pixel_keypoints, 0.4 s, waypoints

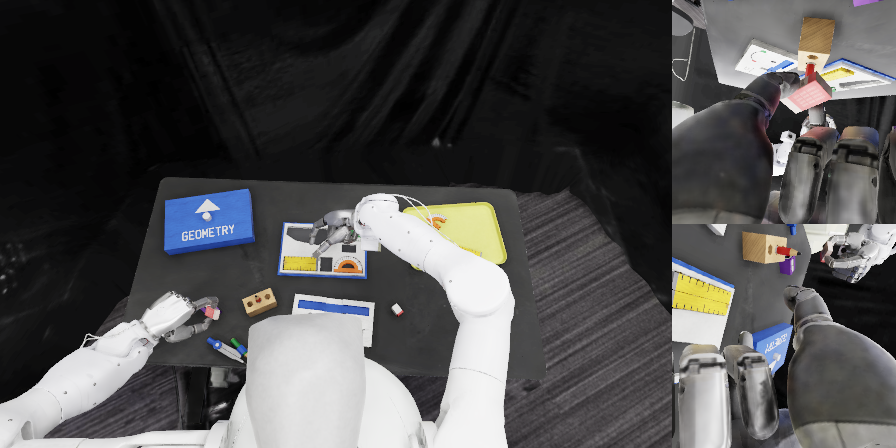R -53 68 1089, -58 77 26, 18 44 -88, 53, tips -51 -66 201, -49 -129 201, -22 -77 99, -3 -78 93, 16 -85 82. L -322 231 1031, 53 13 84, 20 -98 2, 21, tips -46 77 196, -48 108 195, -28 75 100, -8 77 94, 9 86 86. Camera 1154, 0 -43 -90

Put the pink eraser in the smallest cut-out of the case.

R489514520454559474464568463t500499500i500500500m500500500 L373624522416593490419612496t500500500r500500500l500500500
